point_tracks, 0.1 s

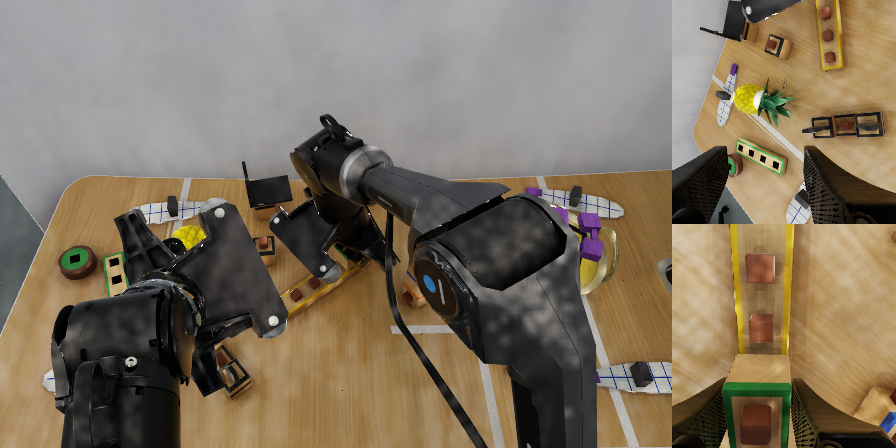R 25 38 758, 15 51 85, -64 -61 47, 37. L -147 67 515, -11 1 99, 44 90 4, 49. Camera 661, 0 -60 -80
0: (342.2, 205.9, 0.656)
1: (366.5, 262.8, 0.744)
2: (340.8, 238.0, 0.771)
10: (160.0, 310.5, 0.396)
11: (203.4, 322.6, 0.517)
12: (171.9, 260.3, 0.514)

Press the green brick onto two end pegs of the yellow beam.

0: (341.6, 206.9, 0.657)
1: (369.0, 266.6, 0.742)
2: (337.3, 236.0, 0.776)
10: (160.1, 310.5, 0.396)
11: (203.7, 323.0, 0.517)
12: (171.8, 259.9, 0.514)
